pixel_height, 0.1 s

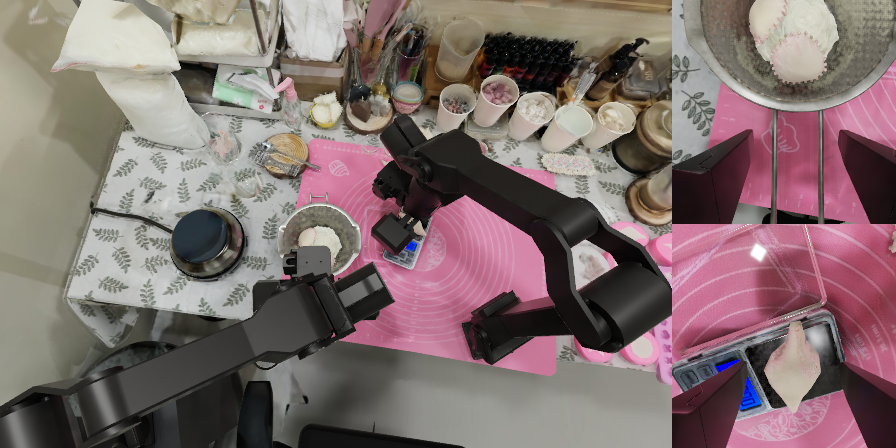R 139 705 244, 0 100 0, 69 0 72, 57. L -34 668 107, -1 93 37, 100 0 3, 53. Camera 742, -1 95 32, 100 1 0

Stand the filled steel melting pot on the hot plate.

R416215069499500500500 L319292054501502501499
